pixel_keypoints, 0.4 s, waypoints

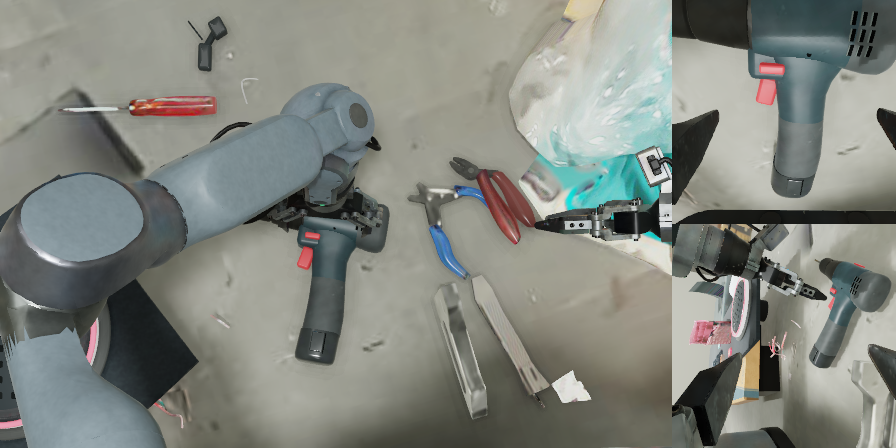R 246 -3 1115, -93 3 36, 36 -10 93, 83. L -15 11 1261, -1 38 92, 100 8 -2, 97. Camera 1336, 0 -23 -97

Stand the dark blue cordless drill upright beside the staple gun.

R815491500701504498714491502 L492498564528551559453541559
